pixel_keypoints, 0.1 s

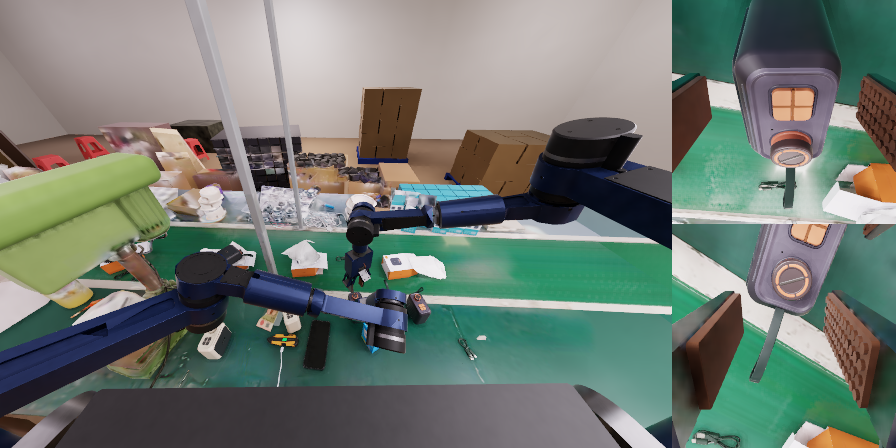R 74 229 696, 1 79 62, -86 32 -40, 39. L 88 305 682, -8 46 88, -98 12 -15, 66. Base. Camera 760, 0 -79 -62

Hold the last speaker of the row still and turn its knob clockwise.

R522561500524583515514603485 L532624510511630508536624510 B500500500
